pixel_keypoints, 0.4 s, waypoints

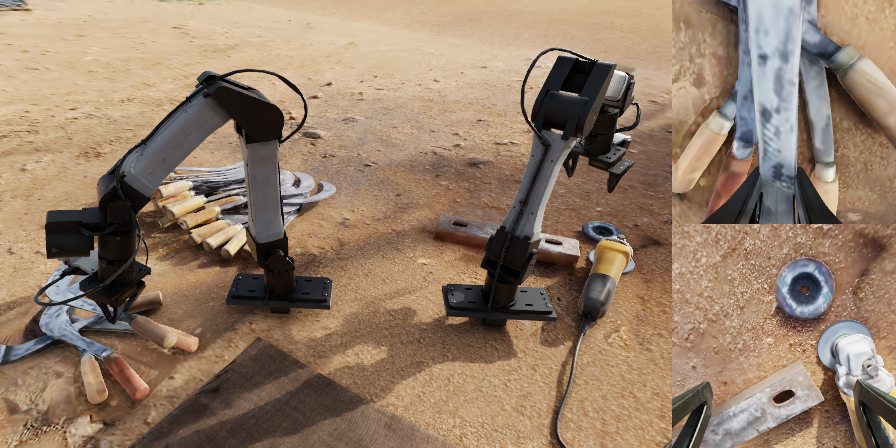R 612 -108 1141, 19 74 65, 61 43 -67, 97. L -397 160 856, -25 82 51, 35 -42 84, 22. Camera 701, 0 -84 -54

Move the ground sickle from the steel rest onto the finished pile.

R761370500729420502779448498 L278579533282647521274656543
